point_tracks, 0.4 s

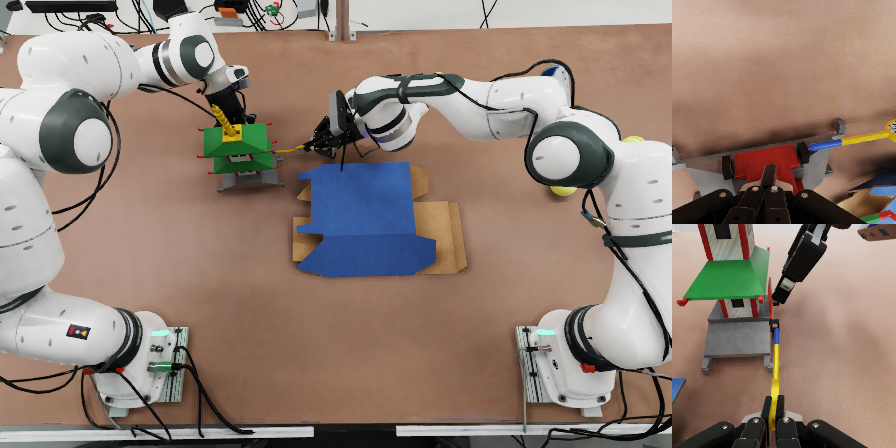R -79 -221 1145, -83 25 50, -7 -93 36, 7. L -255 -218 1126, 27 74 61, 96 -18 -21, 0. Camera 1039, -1 -35 -94
0: (343.4, 131.5, 1.085)
1: (308.5, 151.0, 1.140)
2: (308.1, 142.8, 1.150)
10: (226.7, 107.4, 1.053)
11: (248.7, 145.9, 1.124)
12: (242.3, 147.4, 1.129)

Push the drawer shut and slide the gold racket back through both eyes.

0: (343.4, 131.5, 1.085)
1: (308.5, 149.9, 1.141)
2: (308.2, 143.8, 1.149)
10: (226.6, 108.0, 1.052)
11: (248.9, 146.3, 1.123)
12: (242.4, 147.9, 1.128)
